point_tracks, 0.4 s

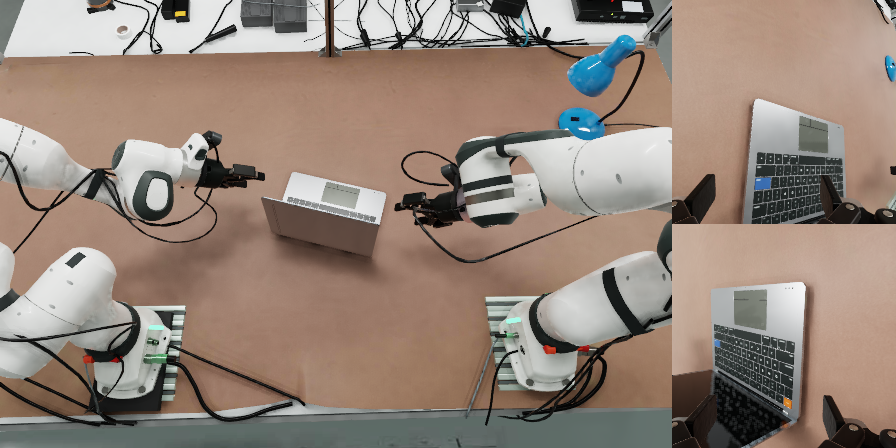R 186 -24 1083, -68 13 72, 69 42 59, 87. L -224 -119 1122, 72 7 69, 69 -14 -71, 88. Camera 1112, 0 -39 -92
0: (444.4, 208.0, 0.997)
1: (392.9, 206.2, 1.051)
2: (416.7, 223.5, 1.114)
10: (215.5, 174.4, 1.039)
11: (266.6, 176.7, 1.084)
12: (245.2, 185.1, 1.160)

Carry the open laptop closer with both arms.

done
